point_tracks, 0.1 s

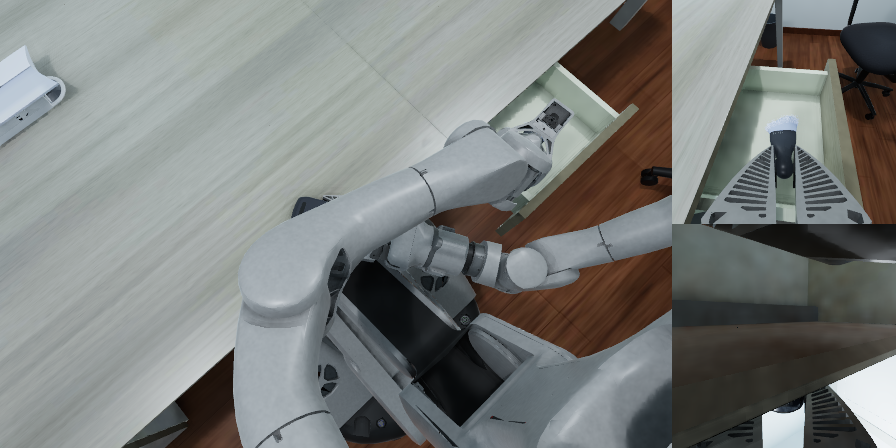R -17 -9 828, -96 -27 0, -26 93 -26, 58. L 355 -145 911, 41 -23 88, 74 65 -17, 24. Camera 816, 0 -27 -96
0: (394.2, 237.9, 0.827)
1: (331.8, 197.7, 0.838)
2: (319.6, 240.6, 0.817)
10: (522.2, 152.4, 0.805)
11: (536.2, 153.3, 0.908)
12: (517.3, 138.8, 0.915)

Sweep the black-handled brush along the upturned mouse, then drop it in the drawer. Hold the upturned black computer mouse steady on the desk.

0: (395.0, 239.0, 0.831)
1: (329.7, 210.2, 0.838)
2: (323.8, 231.1, 0.828)
10: (518.2, 160.0, 0.853)
11: (527.5, 156.4, 0.957)
12: (519.2, 150.1, 0.960)
